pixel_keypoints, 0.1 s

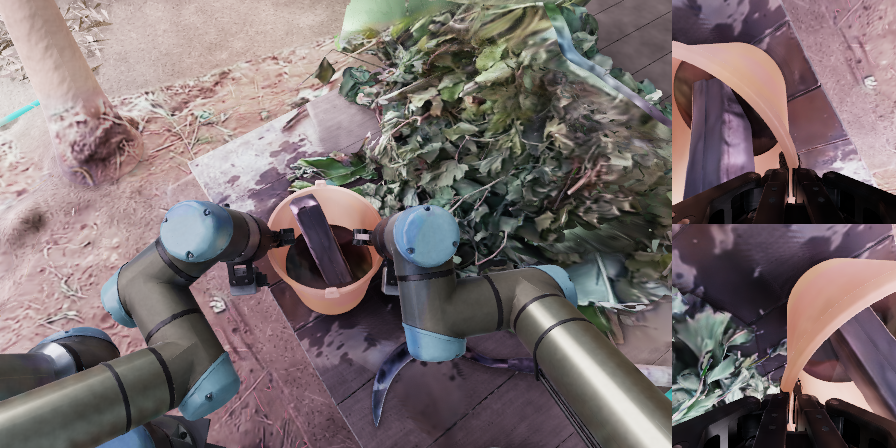R 84 29 876, -10 5 99, -99 -6 -10, 4. L -119 33 867, 17 8 98, -98 12 16, 4. Camera 949, 3 -47 -88

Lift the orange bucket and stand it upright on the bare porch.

R555523512546525510536525511 L414522510434528508444526509
